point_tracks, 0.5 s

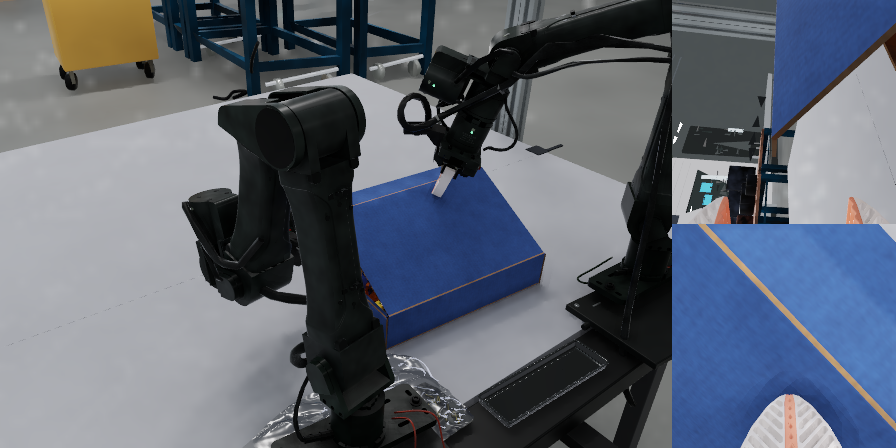R 171 -57 1016, -33 79 52, 21 -47 86, 0. L -45 -7 949, 62 -36 70, 7 91 41, 47. Camera 625, 0 -86 -51
0: (471.3, 126.3, 0.954)
1: (438.6, 192.0, 1.007)
2: (439.4, 186.9, 1.024)
10: (251.8, 249.6, 0.866)
11: (309.0, 239.0, 0.963)
12: (305.2, 199.8, 0.936)

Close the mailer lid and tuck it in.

0: (469.3, 128.2, 0.959)
1: (437.5, 193.7, 1.012)
2: (438.3, 188.6, 1.029)
10: (251.8, 249.6, 0.865)
11: (309.0, 238.7, 0.963)
12: (305.3, 200.1, 0.936)
